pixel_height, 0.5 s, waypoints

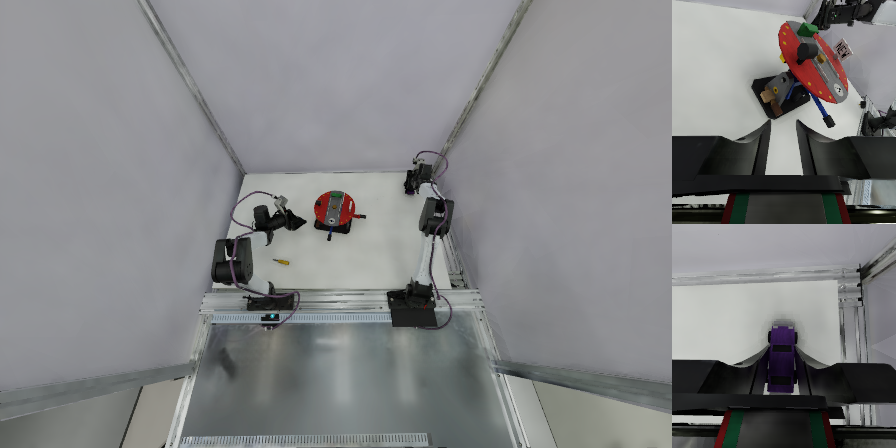R 403 931 773, 3 63 77, 100 1 -5, 38. L -183 854 501, 78 25 57, 61 -49 -62, 37. Camera 970, -2 87 49, 100 2 0

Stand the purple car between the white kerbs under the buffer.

R409179086505501501462 L302220116500500500501
